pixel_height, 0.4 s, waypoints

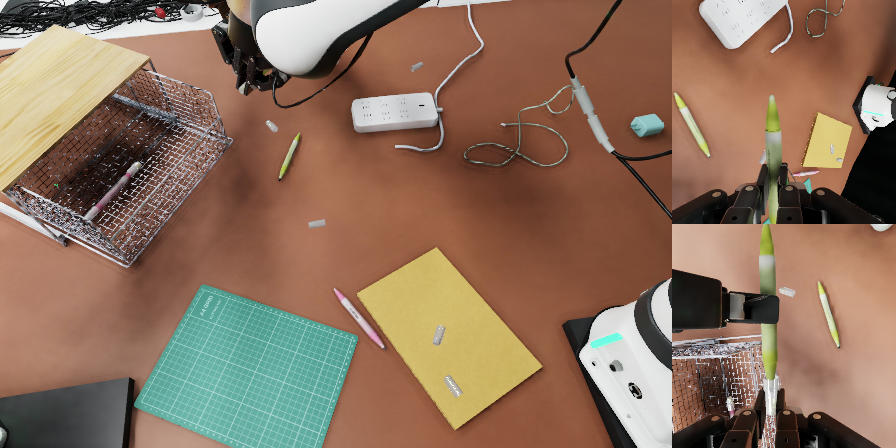R -160 470 563, -33 92 22, 76 40 -51, 13. L -123 473 634, 54 71 -45, 59 -70 -39, 12. Camera 716, -2 85 53, 100 3 0

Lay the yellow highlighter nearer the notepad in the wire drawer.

R250081245500500500487 L273057245500500500488
